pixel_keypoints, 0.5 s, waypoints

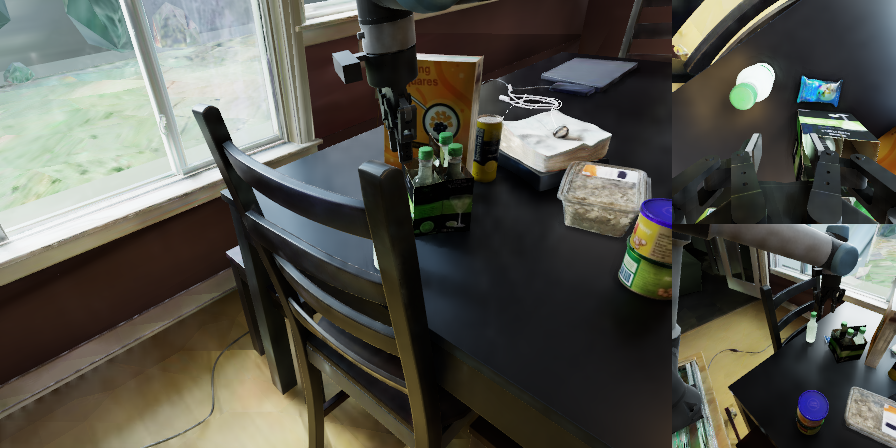R 105 -126 704, 19 82 53, -16 -51 84, 42. Camera 482, -8 -84 -53

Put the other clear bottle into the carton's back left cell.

R542287442550419442539393452
